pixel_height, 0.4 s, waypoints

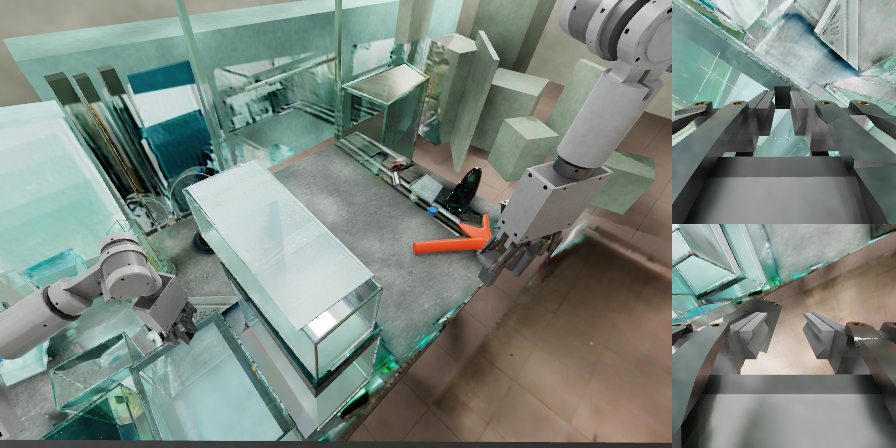R 270 426 296, 0 100 0, 94 0 34, 41. L -368 776 348, 0 100 1, 25 -1 97, 18. Base. Camera 1062, 1 73 68, 100 -1 0

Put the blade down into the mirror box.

R502272635500500500499 L187333289494501480499 B500500500
